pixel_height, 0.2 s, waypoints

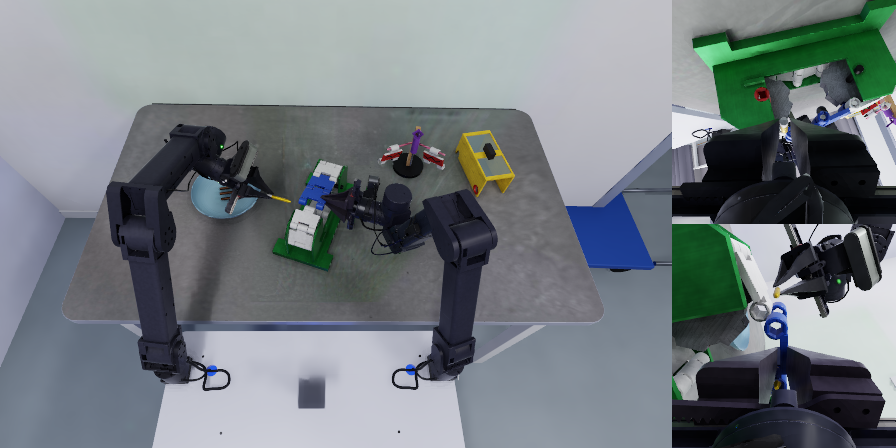R -11 780 551, -95 0 32, 6 -98 17, 6. L -153 775 556, 80 59 -10, 31 -26 92, 7. Camera 928, 2 85 52, 100 -2 0

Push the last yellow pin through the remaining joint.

R324200146508500498494 L269195153500500500493
